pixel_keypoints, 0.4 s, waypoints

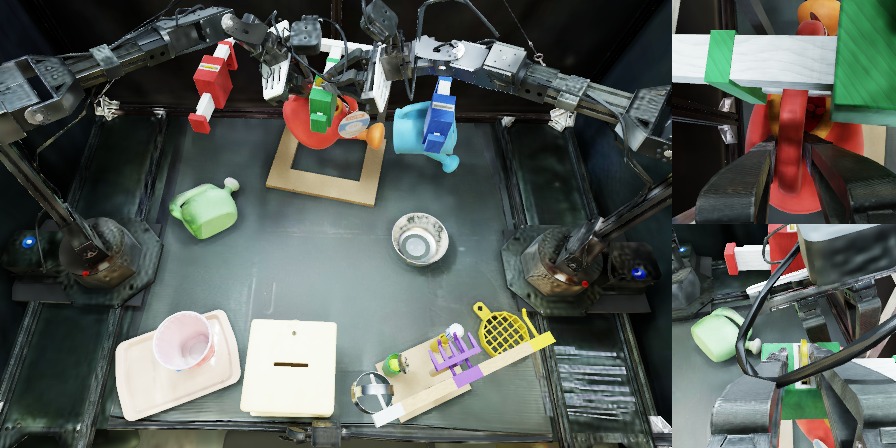R -15 -250 717, -92 -1 39, 19 -87 45, 13. L -52 -272 823, 61 24 76, -4 96 -27, 15. Camera 840, 2 -45 -89

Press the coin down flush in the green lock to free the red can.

R557262483488283485492267481 L431247496474302499475289494
